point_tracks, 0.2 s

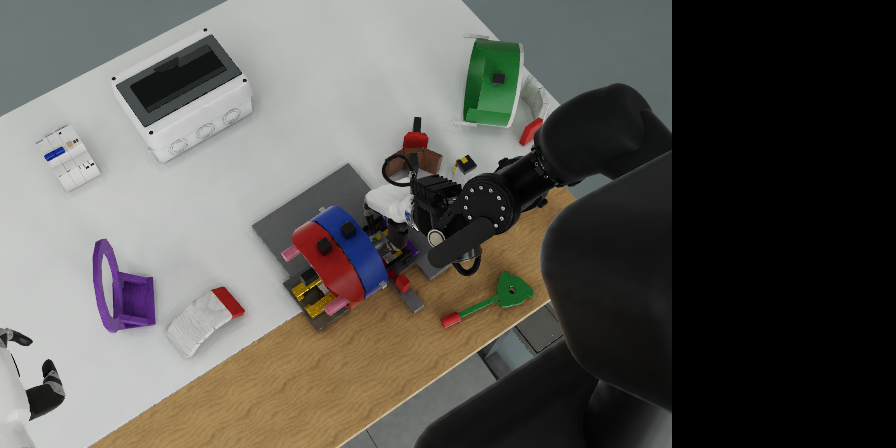R 69 24 1220, -49 73 48, -58 -68 44, 22, tips -110 116 151, -124 163 166, -106 114 121, -122 112 104, -143 110 95. L -343 149 903, 30 -40 86, -66 -74 -11, 26, tips 48 113 187, 51 175 197, 52 125 145, 71 130 131, 93 133 126. Camera 1173, 0 -42 -91
0: (422.2, 181.1, 1.162)
1: (388.6, 248.6, 1.210)
2: (372.4, 230.1, 1.229)
3: (-0.110, 0.116, 0.151)
4: (-0.124, 0.163, 0.166)
5: (-0.106, 0.114, 0.121)
6: (-0.122, 0.112, 0.104)
7: (-0.143, 0.110, 0.095)
10: (-35.7, 417.3, 0.800)
11: (24.3, 338.7, 0.901)
12: (52.4, 367.5, 0.906)
13: (0.048, 0.113, 0.187)
14: (0.051, 0.175, 0.197)
15: (0.052, 0.125, 0.145)
16: (0.071, 0.130, 0.131)
17: (0.093, 0.133, 0.126)

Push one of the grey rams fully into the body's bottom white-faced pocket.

0: (419.0, 184.1, 1.160)
1: (381.1, 246.9, 1.213)
2: (373.3, 237.9, 1.222)
10: (-35.7, 417.3, 0.800)
11: (23.1, 337.4, 0.900)
12: (53.6, 368.7, 0.906)
